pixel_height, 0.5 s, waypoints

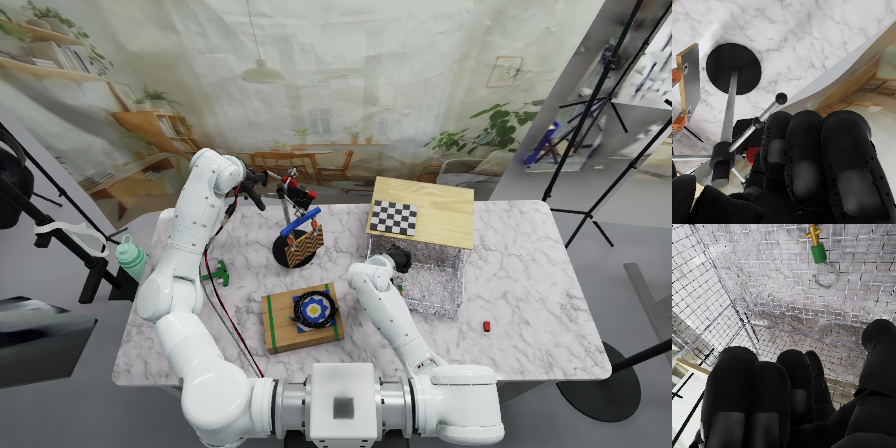R 165 1154 602, -9 97 24, -78 9 -62, 49, tips -10 -115 196, 11 -165 199, 11 -119 114, 15 -111 103, 21 -115 96. L -282 908 708, 1 96 -27, -3 27 96, 89, tips -76 98 199, -64 211 196, -11 118 119, -7 115 105, 2 117 92. Camera 1290, -2 83 56, 100 3 0

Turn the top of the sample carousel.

R405269087479522497503t500500500i500500500 L250205354499500501502t501500500i501500500
